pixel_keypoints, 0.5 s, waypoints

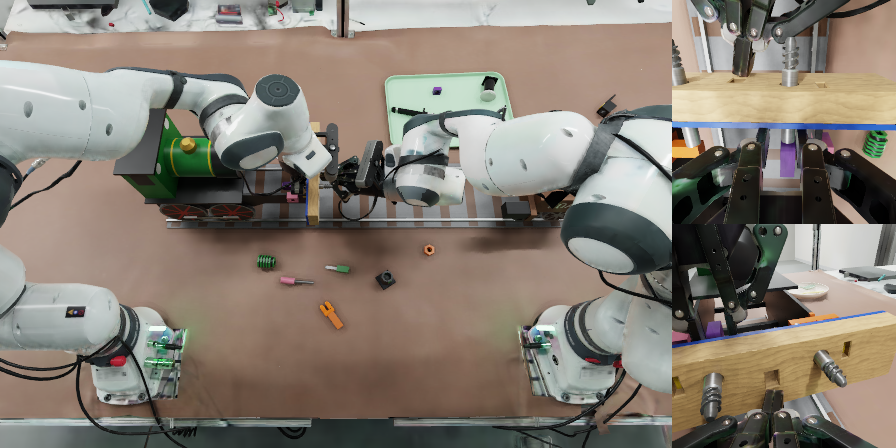R -27 -122 1027, -88 -12 47, 30 -90 32, 0. L -84 -101 974, 3 32 95, 0 95 -32, 22. Camera 1039, -1 -35 -94

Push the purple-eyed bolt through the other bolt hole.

R532435500489433501491427499 L448379438455433443454405447
